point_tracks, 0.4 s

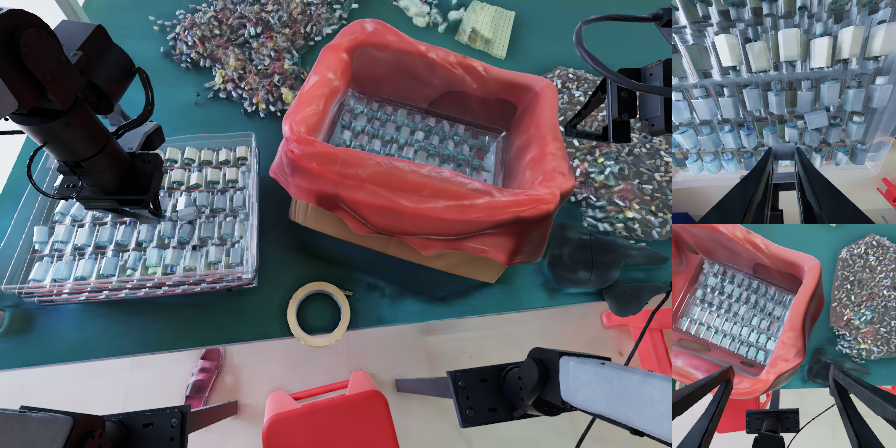R 326 -116 361, -10 -2 99, 99 -6 10, 98. L -276 -20 447, -6 47 88, 100 0 7, 25. Camera 550, 6 -45 -89
0: (769.5, 78.8, 0.241)
1: (569.1, 126.3, 0.355)
2: (660.7, 123.1, 0.367)
10: (93.0, 155.2, 0.341)
11: (161.3, 210.2, 0.449)
12: (128.9, 210.2, 0.446)

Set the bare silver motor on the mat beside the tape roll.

0: (769.6, 78.7, 0.241)
1: (569.2, 126.2, 0.355)
2: (660.8, 123.0, 0.367)
10: (112.1, 180.4, 0.308)
11: (176.3, 231.0, 0.418)
12: (148.3, 221.4, 0.419)
